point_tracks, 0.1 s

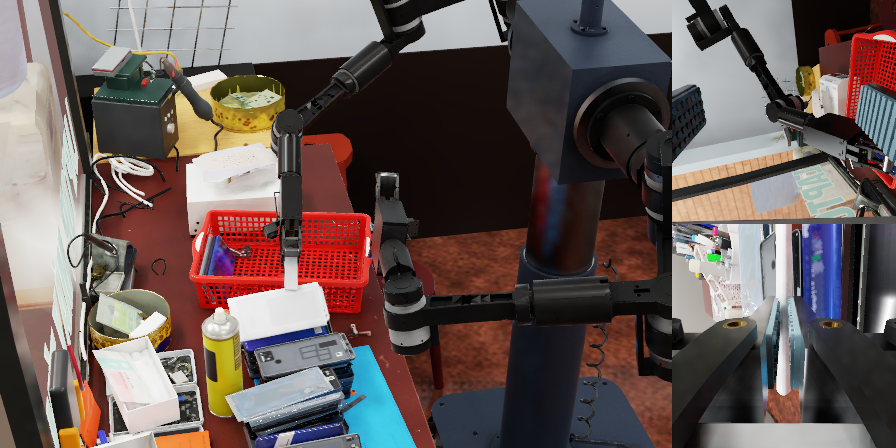R -85 112 2051, 3 91 -42, -11 42 90, 5. L 74 -40 1888, -7 -39 92, -9 92 38, 84. Camera 1394, 0 -83 -55
0: (290.3, 225.7, 2.101)
1: (291.4, 281.4, 2.039)
2: (290.5, 286.3, 2.062)
10: (386.5, 228.2, 1.777)
11: (375.8, 228.7, 1.907)
12: (382.3, 172.7, 1.868)

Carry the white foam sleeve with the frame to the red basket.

0: (290.2, 224.8, 2.099)
1: (291.4, 281.0, 2.041)
2: (290.6, 284.9, 2.059)
10: (386.5, 228.3, 1.777)
11: (375.8, 228.7, 1.907)
12: (382.3, 172.7, 1.867)
